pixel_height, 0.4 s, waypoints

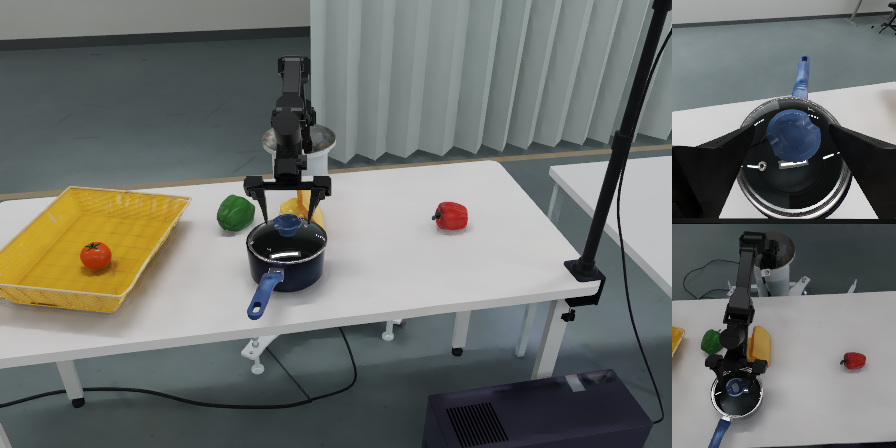R -98 701 1077, 1 61 -79, -100 1 -1, 86. Camera 840, 0 55 83, 100 -1 0

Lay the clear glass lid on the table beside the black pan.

R287223130500500500495
